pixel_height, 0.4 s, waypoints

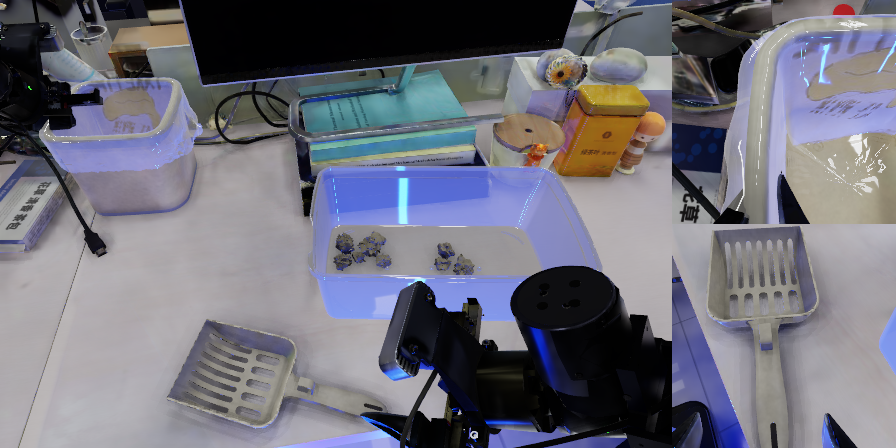R 36 395 177, -80 54 27, 33 1 94, 52. L -396 342 549, -5 75 66, 100 1 7, 10. Camera 473, -2 71 70, 100 2 0

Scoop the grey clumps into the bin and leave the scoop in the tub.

R376388076503495504499 L066121131501499499490
